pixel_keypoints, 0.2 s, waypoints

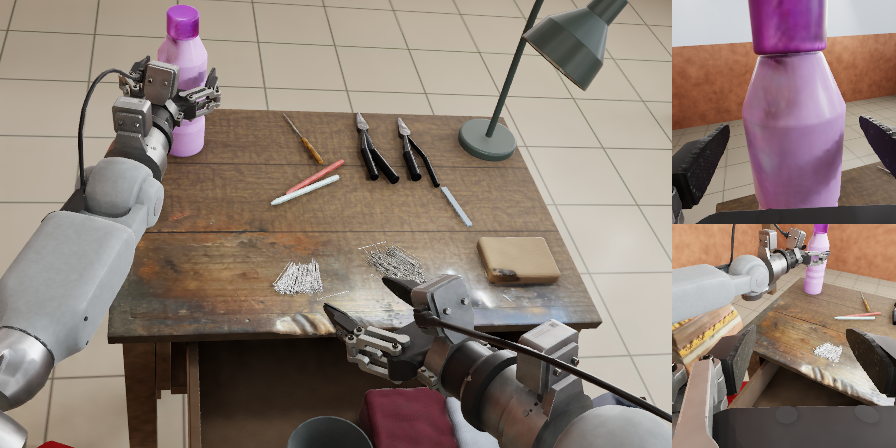R 23 70 767, -58 -35 73, 81 -35 48, 71. L -228 -236 1159, 11 -67 73, 98 18 2, 93. Camera 817, 15 -71 -69

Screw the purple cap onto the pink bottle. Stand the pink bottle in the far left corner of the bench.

R606693500483637499560580501 L318344471382283472300260472
